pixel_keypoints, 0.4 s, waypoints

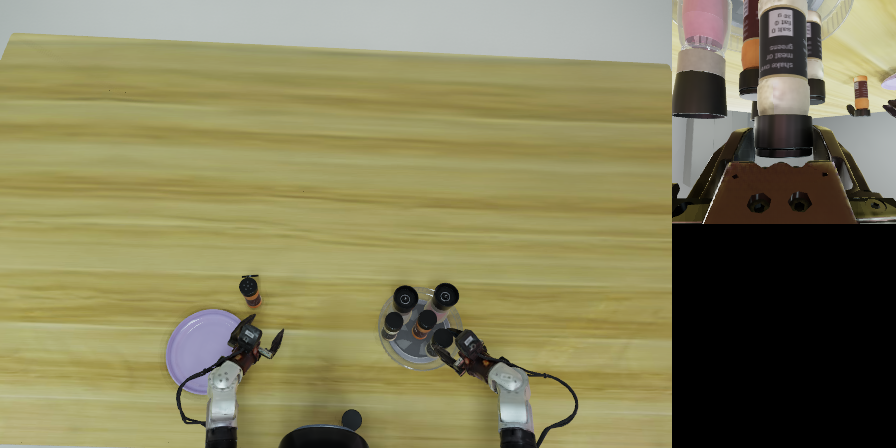R 221 239 1057, -59 -35 73, -74 60 -32, 40. L -152 225 1133, 41 -54 73, -89 -41 20, 65. Camera 1218, 2 -44 -90

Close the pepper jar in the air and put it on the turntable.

R661702523626644520619651533 L391694522393626522431640529
